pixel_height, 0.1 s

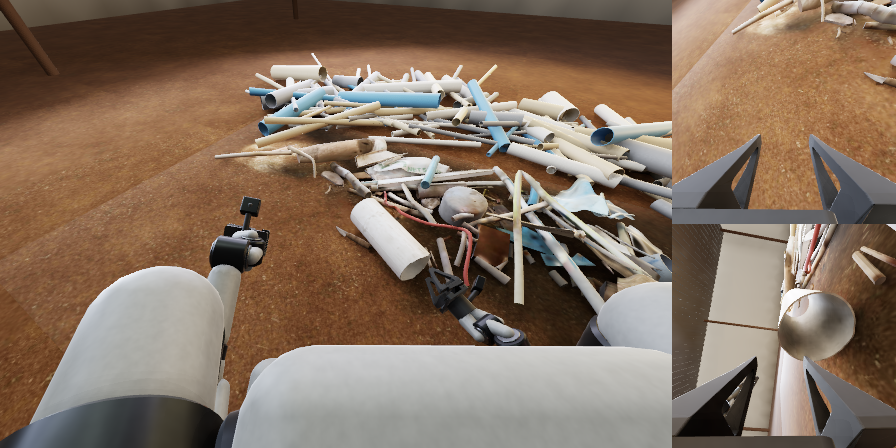R 283 643 408, -49 -1 87, 11 99 7, 55. L -235 540 468, -15 66 74, 97 24 -1, 59. Base. Camera 762, 0 72 69, 100 -1 0

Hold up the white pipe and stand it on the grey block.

R431277117500500500501 L251237222500500500501
